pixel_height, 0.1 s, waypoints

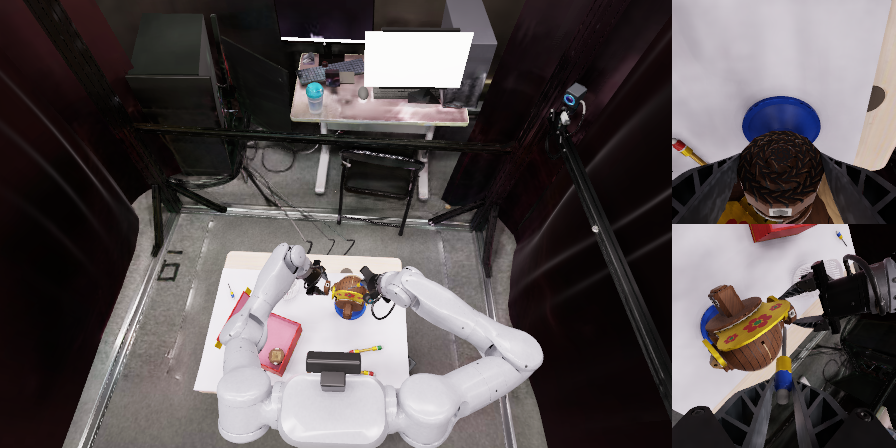R 83 1163 511, -43 81 41, -62 -59 52, 11. L -47 1358 582, 47 87 -9, 19 0 98, 58. Camera 1518, -1 84 54, 100 1 0

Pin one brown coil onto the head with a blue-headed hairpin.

R359280358505486489489 L326287161500500500459
